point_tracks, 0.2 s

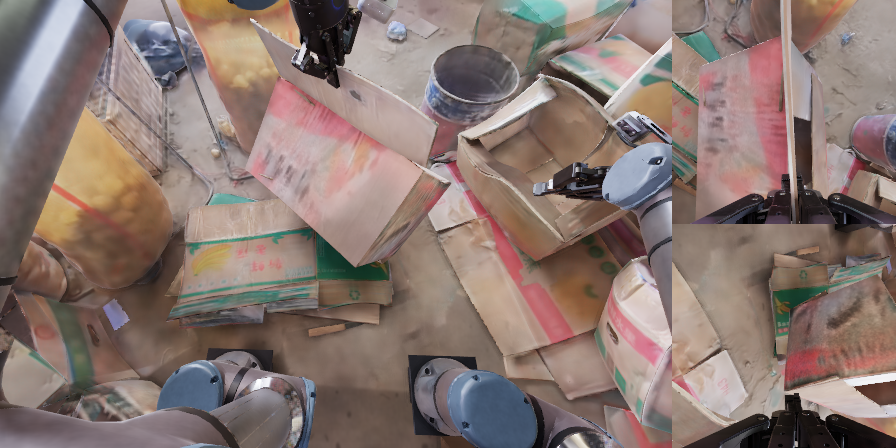R 400 -69 533, -50 3 87, -84 -27 -47, 0. L -1 -252 470, 15 26 95, 67 -74 9, 5. Camera 945, -1 -42 -91
0: (629.1, 178.1, 0.429)
1: (543.7, 190.5, 0.538)
2: (538.7, 187.1, 0.529)
10: (320.8, 5.8, 0.355)
11: (340.0, 72.3, 0.471)
12: (330.3, 82.2, 0.469)

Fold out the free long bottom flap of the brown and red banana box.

0: (629.0, 178.1, 0.429)
1: (543.7, 190.5, 0.538)
2: (538.7, 187.1, 0.529)
10: (303.0, 11.1, 0.354)
11: (327.9, 79.6, 0.467)
12: (318.8, 86.8, 0.466)
